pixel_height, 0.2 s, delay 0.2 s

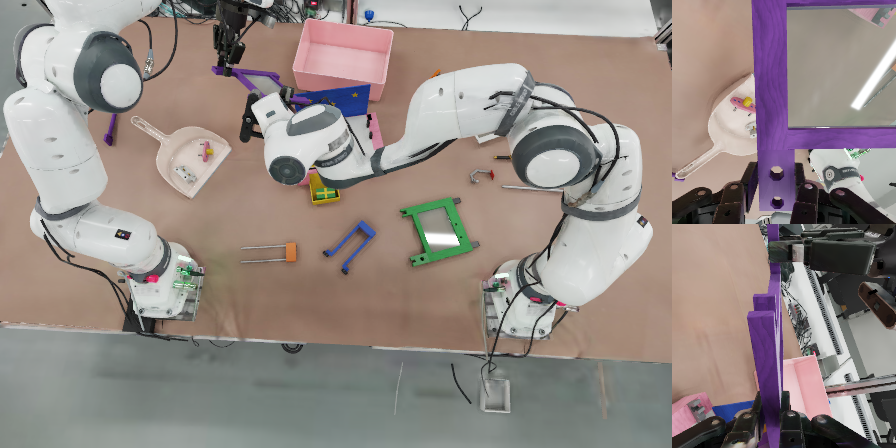R -137 788 614, -14 50 85, 32 -79 52, 13. L -295 776 704, -32 79 -52, 59 -26 -76, 30. Camera 1090, 1 95 32, 100 -1 0

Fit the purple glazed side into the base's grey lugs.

R282100304500500500488 L225069314500500500514
